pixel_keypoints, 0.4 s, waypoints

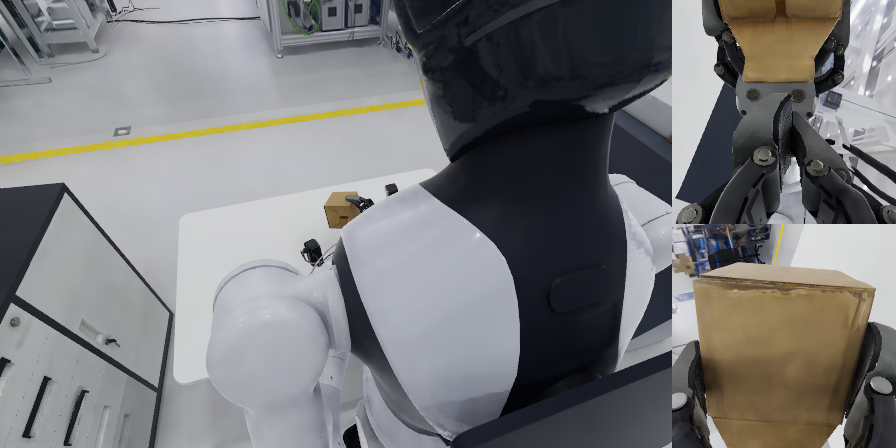R 41 -43 989, -78 -23 59, 22 78 59, 88. L 61 15 891, 32 -58 75, -19 -82 -55, 0. Camera 888, 0 -65 -76

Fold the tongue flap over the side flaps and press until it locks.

R548492500510458503517498497 L497542540510497537511506536
